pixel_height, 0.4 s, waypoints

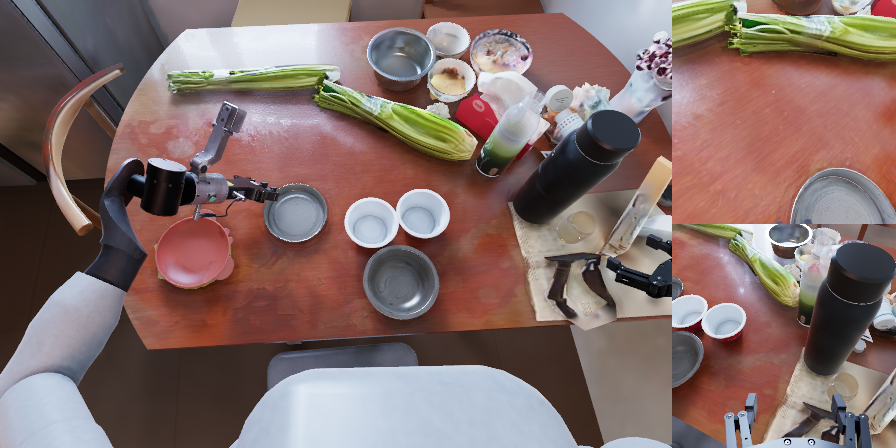R 444 561 174, -37 59 72, 89 0 45, 71. L -151 771 389, 52 76 39, 79 -25 -56, 20. Camera 822, 0 93 37, 100 0 0

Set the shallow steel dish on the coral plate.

L271197022500500500501
